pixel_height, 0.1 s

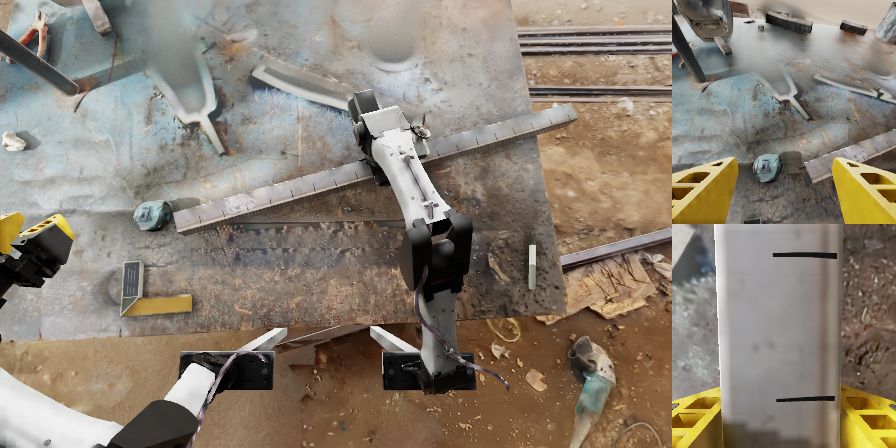R 144 762 319, 32 94 12, 31 2 -95, 47. L -425 478 109, 12 46 88, 99 -13 -6, 64. Camera 804, 2 98 22, 100 -2 0

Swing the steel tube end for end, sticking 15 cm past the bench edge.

R406174042501519481455 L035222327500500500501
